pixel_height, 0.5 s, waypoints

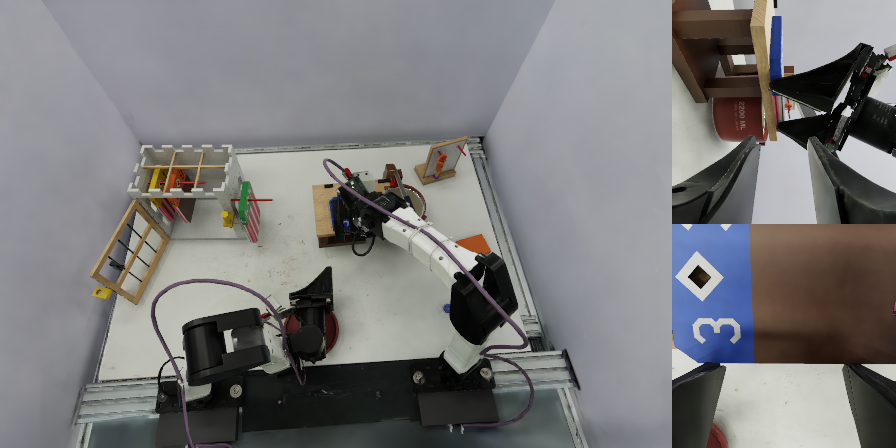R 59 850 458, -6 86 51, 99 -1 14, 86. L -31 851 334, -6 0 100, 0 -100 0, 34. Camera 995, -1 87 49, 100 1 0

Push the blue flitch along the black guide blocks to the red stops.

R360219148502500501501 L326275144500500500501
